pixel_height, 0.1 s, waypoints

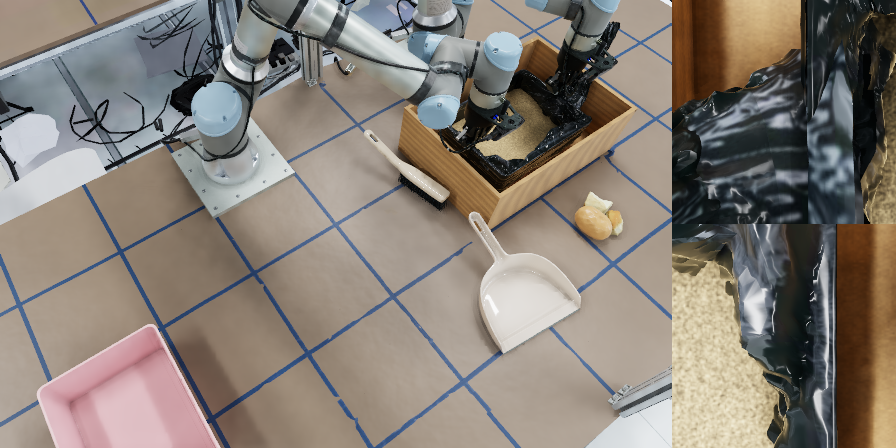R 333 999 838, 0 100 0, -82 0 -58, 7. L 590 997 1023, 1 100 0, -81 1 -58, 6. Camera 1098, 0 85 52, 100 0 0

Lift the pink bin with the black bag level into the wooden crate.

R468150092500500500493 L553097093500500501494
